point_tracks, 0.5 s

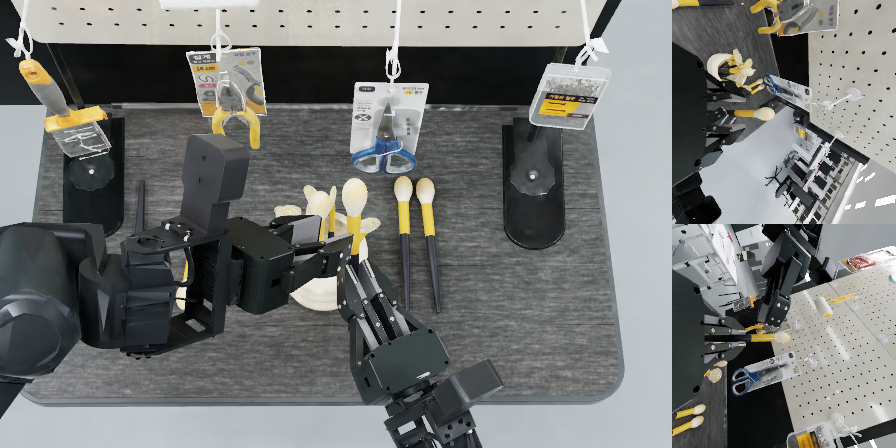R 22 56 953, -42 -88 23, 85 -29 44, 12. L -11 15 903, 69 -21 69, 71 39 -59, 37. Camera 1143, 0 -39 -92
0: (410.0, 388.0, 0.925)
1: (344.1, 284.6, 0.946)
2: (371.0, 274.3, 0.960)
10: (227.5, 270.8, 0.820)
11: (345.2, 252.0, 0.886)
12: (303.8, 228.3, 0.920)

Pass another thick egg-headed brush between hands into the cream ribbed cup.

0: (402.6, 385.9, 0.924)
1: (342.0, 280.0, 0.945)
2: (358.6, 273.6, 0.954)
10: (224.1, 262.1, 0.816)
11: (343.4, 245.2, 0.881)
12: (302.0, 221.1, 0.915)
